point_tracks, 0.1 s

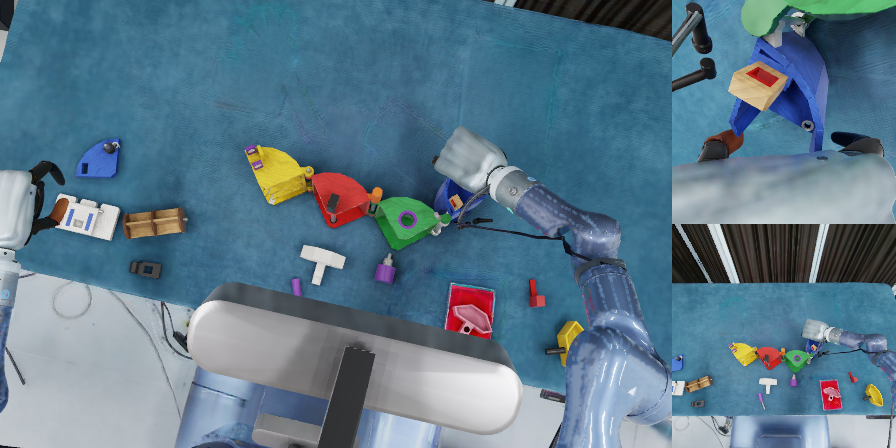R 232 -81 1036, 31 18 93, -78 -51 36, 81, tips 0 85 130, -8 153 136, -13 79 74, -29 85 66, -47 88 59. L -407 -48 904, 48 -20 85, -2 -98 -22, 19, tips -3 103 110, 14 124 133, 23 76 92, 36 81 76, 55 87 71. Camera 1103, 0 -18 -98
0: (463.4, 156.9, 0.924)
1: (497.7, 191.3, 1.018)
2: (446.4, 162.8, 1.054)
3: (0.000, 0.085, 0.130)
4: (-0.008, 0.153, 0.136)
5: (-0.013, 0.079, 0.074)
6: (-0.029, 0.085, 0.066)
7: (-0.047, 0.088, 0.059)
10: (-15.0, 206.3, 0.801)
11: (61.7, 179.0, 0.899)
12: (64.9, 204.5, 0.908)
13: (-0.003, 0.103, 0.110)
14: (0.014, 0.124, 0.133)
15: (0.023, 0.076, 0.092)
16: (0.036, 0.081, 0.076)
17: (0.055, 0.087, 0.071)

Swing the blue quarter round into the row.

0: (464.5, 156.8, 0.923)
1: (500.3, 192.6, 1.016)
2: (445.4, 161.5, 1.055)
10: (-14.9, 206.2, 0.801)
11: (61.5, 177.2, 0.899)
12: (65.1, 206.3, 0.909)
13: (-0.003, 0.103, 0.109)
14: (0.014, 0.123, 0.133)
